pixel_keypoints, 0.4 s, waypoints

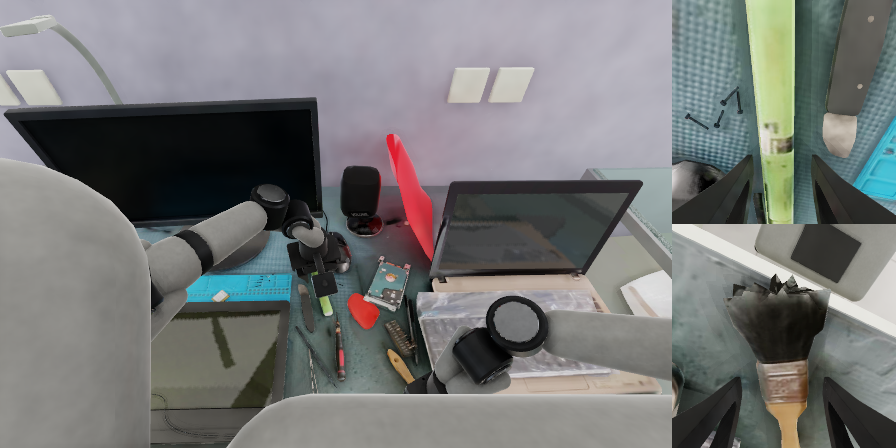R 163 309 556, 0 69 72, -90 32 -30, 52. L -46 117 743, 0 70 72, -96 20 -19, 37. Base. Camera 630, 0 -70 -72

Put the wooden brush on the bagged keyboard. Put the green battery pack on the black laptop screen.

R614739501601771487591779515 L478525500476579505485576495 B500500500
